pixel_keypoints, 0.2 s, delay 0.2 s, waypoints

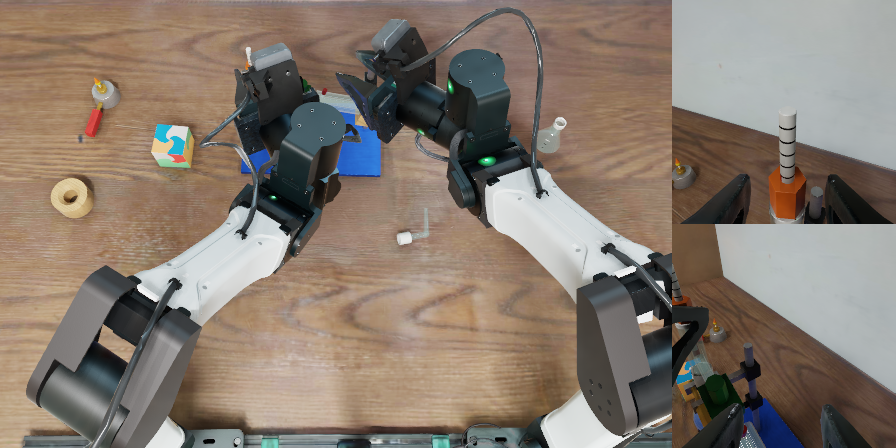R 23 -194 760, -76 -52 39, 64 -73 25, 38. L -102 -188 758, -43 -81 40, 90 -40 17, 37. Camera 906, 1 -32 -95

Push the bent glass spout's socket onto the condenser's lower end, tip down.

R611352508521308509546266508 L462388485442266483403289485
